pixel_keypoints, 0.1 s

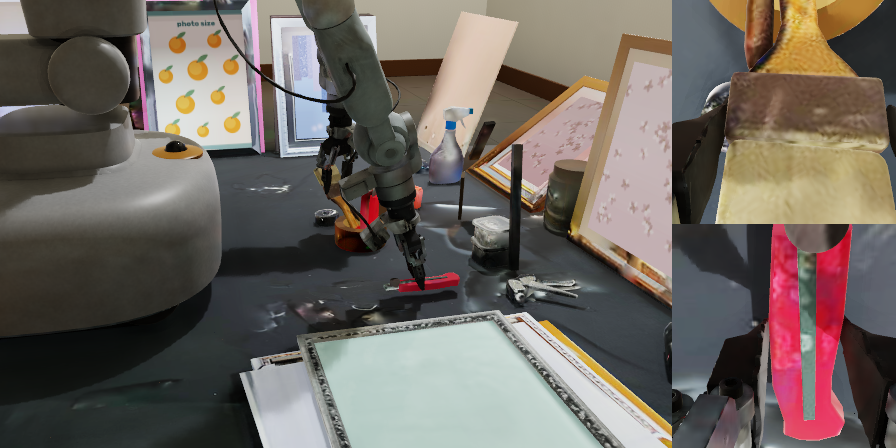R 157 109 1229, 27 87 41, -18 -37 91, 29. L 1 -84 1476, -7 91 41, -62 28 -74, 67. Camera 600, 0 -93 -38

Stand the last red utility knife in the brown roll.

R567497498582583510579576488 L504370500493449510506443490
